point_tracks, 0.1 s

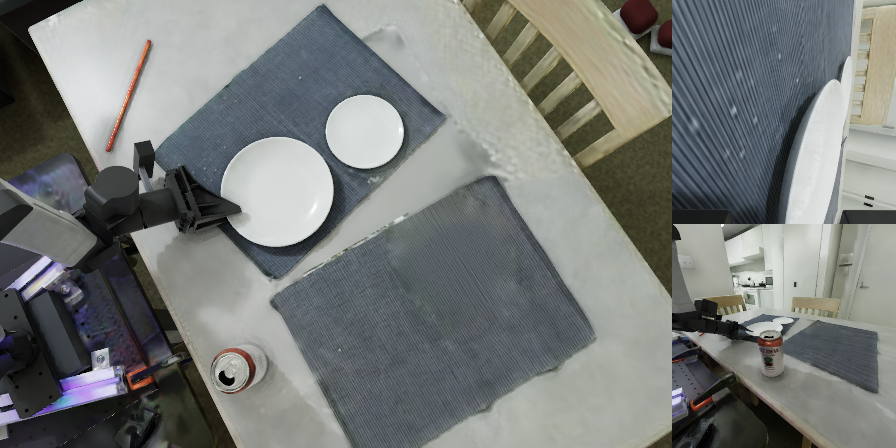R -178 -19 836, 83 -28 48, 38 -35 -86, 20. Camera 836, -1 -20 -98
0: (163.0, 232.9, 0.778)
1: (230.6, 217.2, 0.853)
2: (235.1, 208.7, 0.819)

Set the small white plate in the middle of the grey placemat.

0: (148.2, 237.7, 0.766)
1: (218.5, 222.4, 0.840)
2: (222.7, 214.1, 0.806)
